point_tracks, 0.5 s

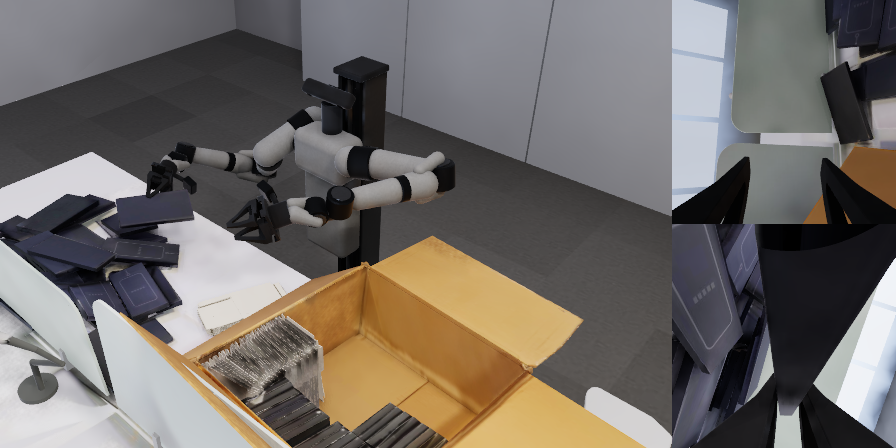R -550 -81 2067, -28 71 -64, 17 -62 -76, 13. L -232 15 1616, -94 32 7, 26 60 75, 44. Base. Camera 1263, 0 -83 -56
0: (167.4, 169.7, 2.144)
1: (150.0, 200.3, 2.080)
2: (149.6, 193.0, 2.055)
10: (284.2, 213.7, 1.607)
11: (240.5, 238.5, 1.640)
12: (230.2, 221.8, 1.592)
base: (0.000, 0.000, 0.000)

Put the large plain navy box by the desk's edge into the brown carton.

0: (168.9, 171.8, 2.074)
1: (151.4, 203.5, 2.009)
2: (150.3, 196.9, 1.987)
10: (283.4, 213.2, 1.611)
11: (239.6, 238.3, 1.642)
12: (229.5, 221.6, 1.593)
base: (0.000, 0.000, 0.001)
